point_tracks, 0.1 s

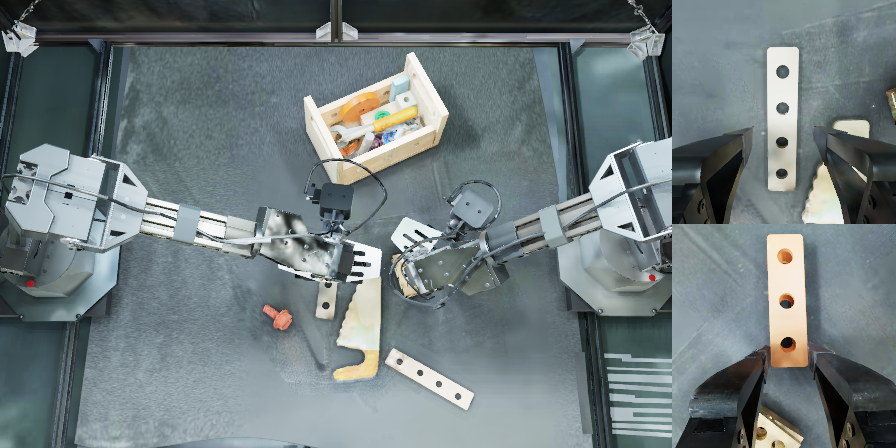R 184 38 1027, 30 -14 95, 80 57 -17, 29. L -9 69 1010, 3 8 100, 99 9 -3, 48. Camera 1034, 0 -29 -96
0: (436.2, 260.3, 0.914)
1: (434.3, 238.1, 1.031)
2: (458.8, 255.0, 1.023)
10: (327.6, 265.0, 0.891)
11: (351.2, 268.1, 1.009)
12: (309.7, 264.1, 1.011)

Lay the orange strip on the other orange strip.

0: (436.1, 260.5, 0.916)
1: (441.2, 243.4, 1.031)
2: (451.3, 250.3, 1.028)
10: (327.5, 266.1, 0.895)
11: (350.9, 269.1, 1.014)
12: (309.6, 264.8, 1.016)
